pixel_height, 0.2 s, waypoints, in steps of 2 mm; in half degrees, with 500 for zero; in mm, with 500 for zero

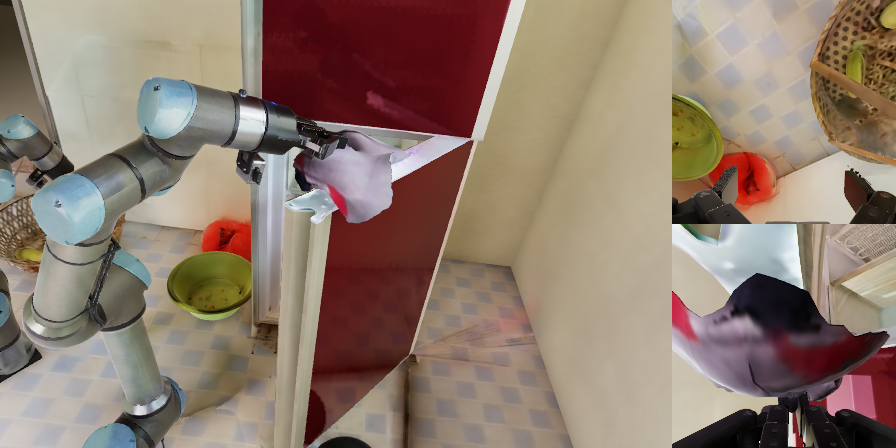R 40 354 722, 77 34 55, -58 0 81, 9. L -703 885 1248, 26 90 35, -80 -1 60, 87. Camera 1297, 6 59 80, 99 -11 0

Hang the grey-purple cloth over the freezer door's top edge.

R338141471500500500521 L087195206500500500501
